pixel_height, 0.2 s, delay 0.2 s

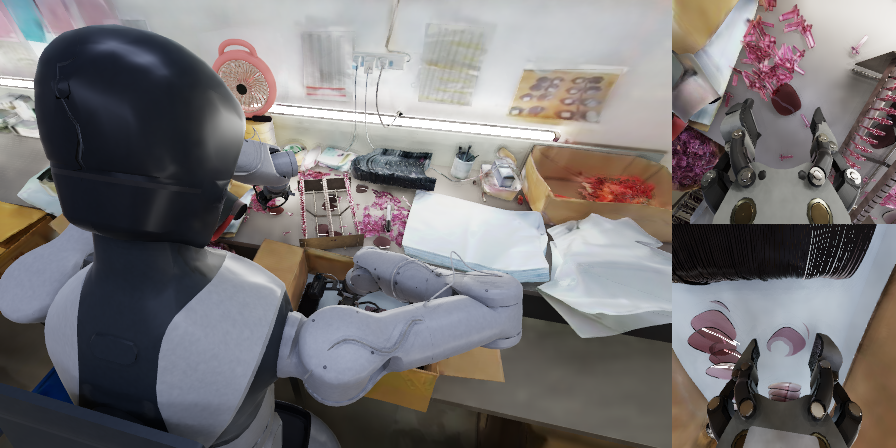R 21 884 492, -27 96 7, 24 0 97, 72. L -218 729 829, -23 88 41, 91 4 42, 73. Camera 935, 0 71 70, 100 0 0

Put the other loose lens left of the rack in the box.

R342304074500500500502 L275204184500500500501
